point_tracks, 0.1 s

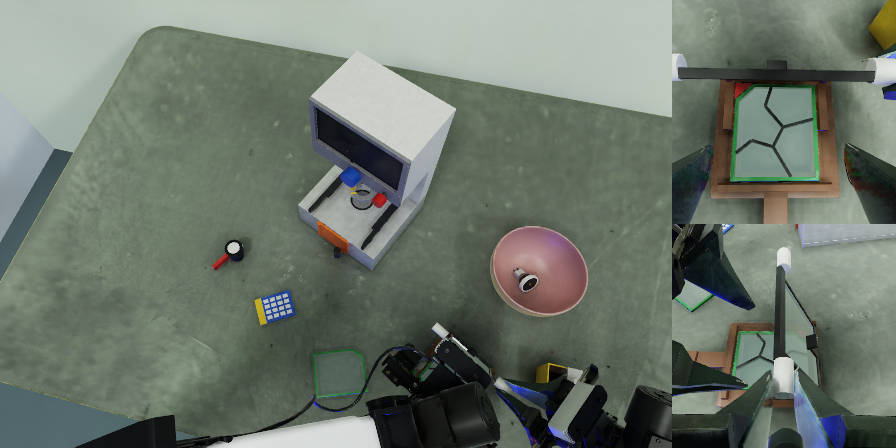R 234 228 662, -61 -24 76, 69 -63 36, 12. L 162 233 699, 41 -1 91, 72 61 -32, 82. Camera 787, -1 -42 -91
0: (595.1, 440.8, 0.571)
1: (499.9, 398.6, 0.657)
2: (513.1, 381.3, 0.668)
10: (428.5, 414.9, 0.590)
11: (476.2, 410.1, 0.683)
12: (420.2, 359.6, 0.715)

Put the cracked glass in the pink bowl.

0: (595.1, 440.9, 0.571)
1: (501.0, 397.2, 0.658)
2: (511.8, 383.0, 0.667)
10: (423.5, 416.5, 0.595)
11: (466.7, 413.3, 0.692)
12: (412.4, 362.3, 0.722)
